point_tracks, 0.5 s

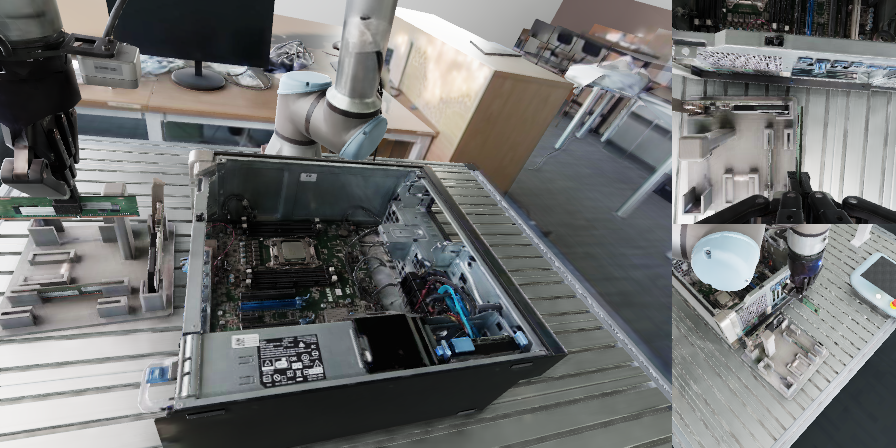R -289 -25 373, -22 73 65, 27 68 -68, 3. Camera 505, 22 -73 -64
0: (27.4, 92.4, 0.295)
1: (70.0, 194.6, 0.381)
2: (64.7, 208.0, 0.365)

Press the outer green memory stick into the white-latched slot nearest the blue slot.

0: (256.3, 97.6, 0.356)
1: (249.3, 185.2, 0.441)
2: (250.4, 195.0, 0.427)
